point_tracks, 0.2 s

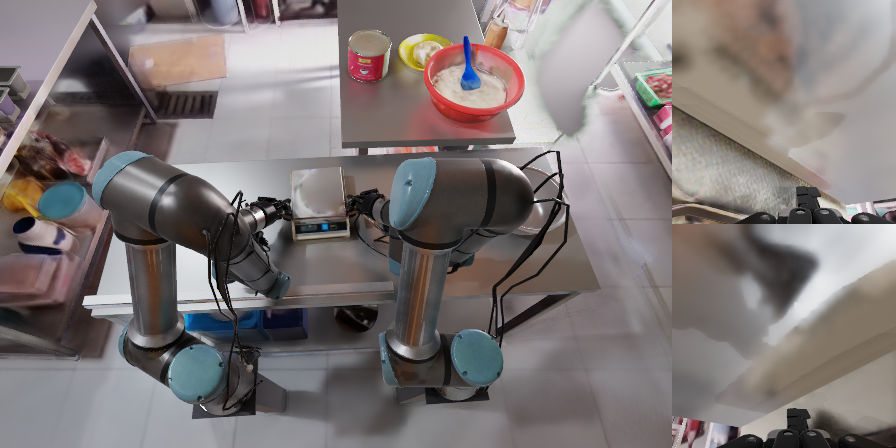R 48 -82 1182, -49 -23 84, -77 56 -29, 0. L -158 -68 1179, 40 -30 87, -87 -43 25, 0. Camera 1056, -2 -48 -88
0: (372.2, 205.7, 1.081)
1: (353.3, 196.9, 1.185)
2: (348.5, 200.2, 1.179)
10: (265.7, 213.0, 1.075)
11: (284.2, 201.4, 1.182)
12: (289.5, 204.1, 1.177)

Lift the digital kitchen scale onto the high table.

0: (382.5, 194.4, 1.047)
1: (362.5, 185.7, 1.151)
2: (357.5, 189.0, 1.145)
10: (273.7, 198.4, 1.045)
11: (293.0, 188.1, 1.150)
12: (298.4, 190.9, 1.145)
